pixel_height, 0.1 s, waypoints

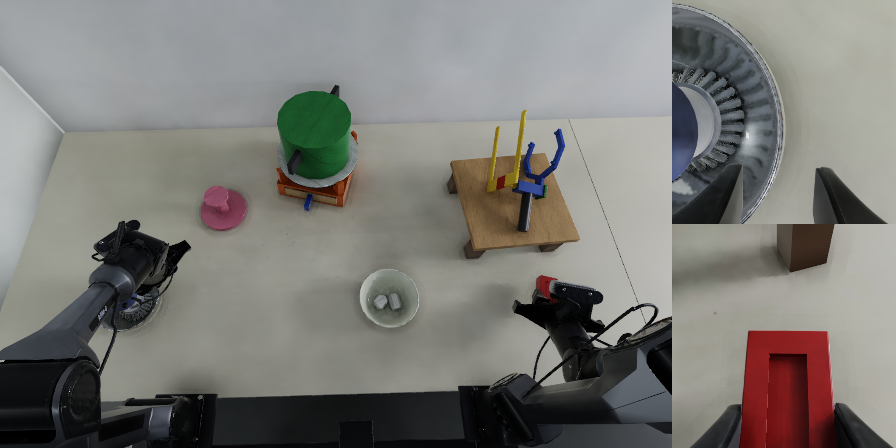R 444 812 223, 20 66 73, 97 -1 -25, 36. L -380 753 254, -34 93 14, 69 15 71, 30. Camera 857, -1 90 44, 100 1 0

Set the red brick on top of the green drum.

R555281102500499502464 L154276104498499501499
